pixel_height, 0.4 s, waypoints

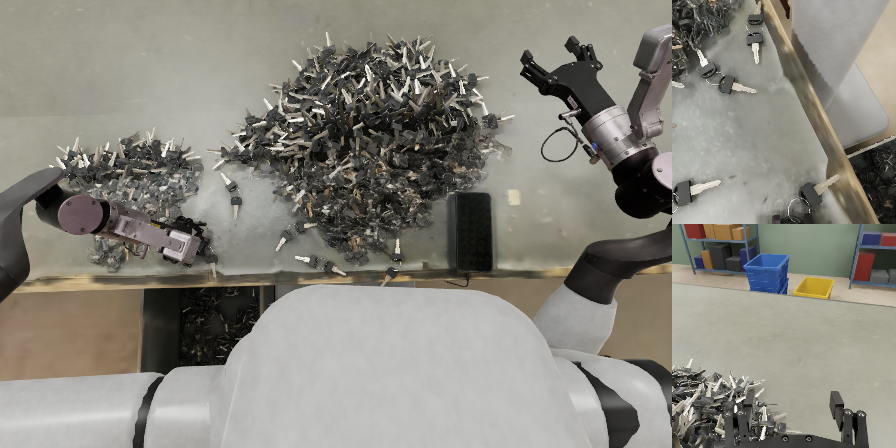R 337 552 356, -31 26 92, 95 2 32, 71. L -276 773 75, 45 88 -13, -30 1 -95, 23. Camera 788, 0 99 15, 100 0 0

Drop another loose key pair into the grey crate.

L200246013499500500477
